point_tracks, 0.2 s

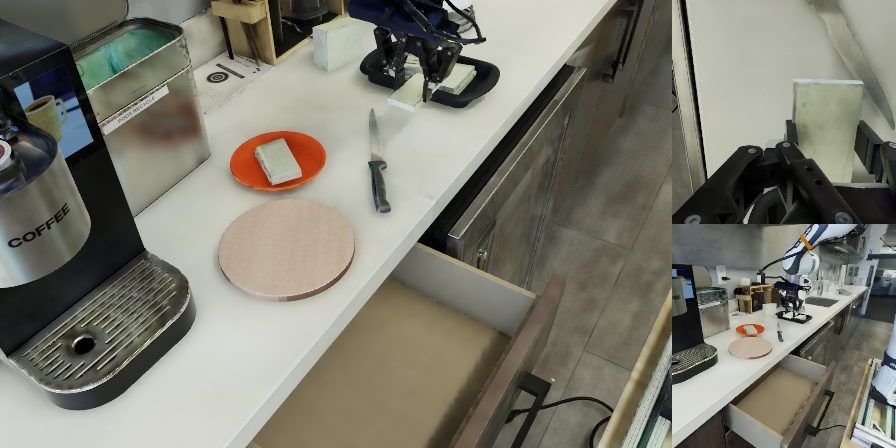R 124 -215 961, 2 72 69, -82 -38 43, 46. Camera 790, -5 -73 -68
0: (418.9, 17.3, 0.878)
1: (431.9, 95.4, 0.947)
2: (395.6, 83.4, 0.975)

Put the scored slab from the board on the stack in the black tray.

0: (439.8, -4.1, 0.939)
1: (442.1, 67.6, 1.016)
2: (428.0, 63.7, 1.027)
